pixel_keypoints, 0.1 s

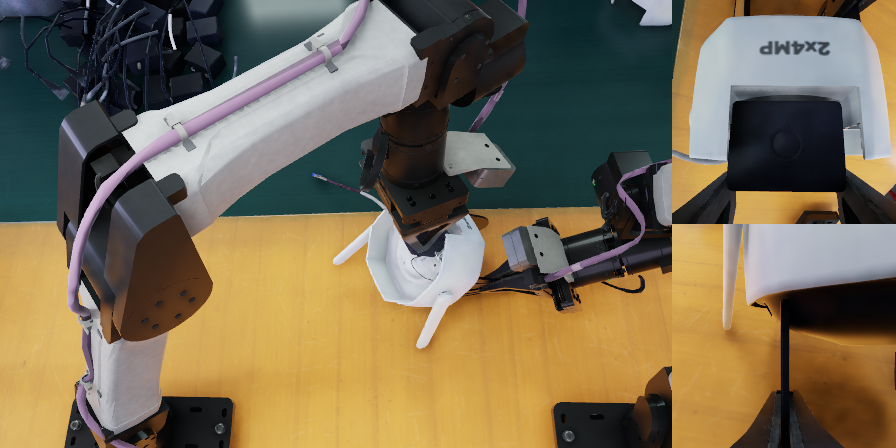R 184 72 650, -84 31 44, -15 -92 36, 3. L 79 -2 575, 9 59 80, 36 73 -58, 51. Camera 690, -11 -37 -92

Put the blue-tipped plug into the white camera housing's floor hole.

R759551500656607502652584500 L575376487581513510569482469
